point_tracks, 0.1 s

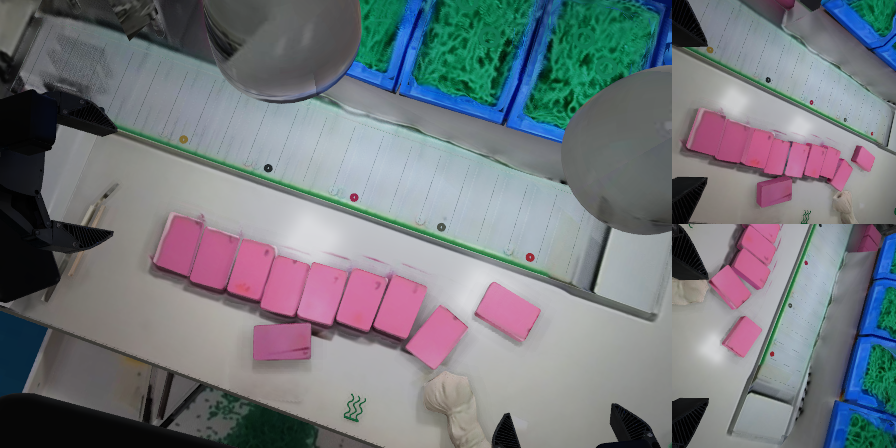R 224 182 821, -5 -50 86, 100 -9 1, 101. L -226 -40 877, 62 16 77, 2 98 -22, 108. Camera 998, 0 -22 -98
0: (602.2, 504.8, 0.718)
1: (501.6, 414.0, 0.821)
2: (622.8, 403.0, 0.822)
10: (17.9, 161.6, 0.785)
11: (119.5, 245.8, 0.863)
12: (123.8, 128.8, 0.891)

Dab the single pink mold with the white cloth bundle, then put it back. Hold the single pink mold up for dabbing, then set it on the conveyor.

0: (588.9, 499.8, 0.725)
1: (491.0, 416.2, 0.830)
2: (604.6, 401.7, 0.832)
10: (41.7, 168.1, 0.791)
11: (126.3, 259.3, 0.871)
12: (148.8, 148.3, 0.897)
